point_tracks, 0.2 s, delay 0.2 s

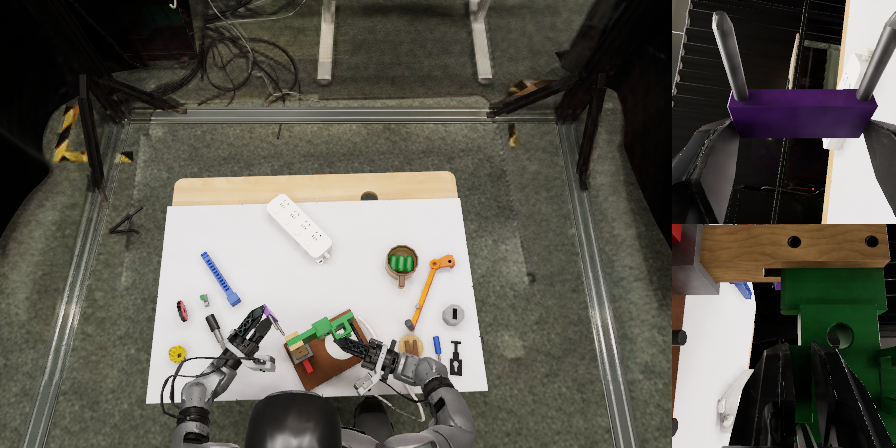R 6 259 1041, -93 -33 14, 0 -39 -92, 12. L -157 201 1053, 58 -76 28, 15 43 89, 68. Camera 1196, -1 -38 -92
0: (390.7, 362.0, 1.024)
1: (338.8, 343.0, 1.056)
2: (338.8, 340.7, 1.026)
10: (230.6, 360.0, 1.020)
11: (270.8, 319.4, 1.092)
12: (259.7, 309.1, 1.014)

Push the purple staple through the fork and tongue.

0: (390.8, 361.9, 1.024)
1: (338.8, 342.6, 1.050)
2: (338.8, 341.1, 1.032)
10: (233.1, 352.8, 1.013)
11: (272.7, 311.8, 1.067)
12: (268.9, 307.0, 1.024)
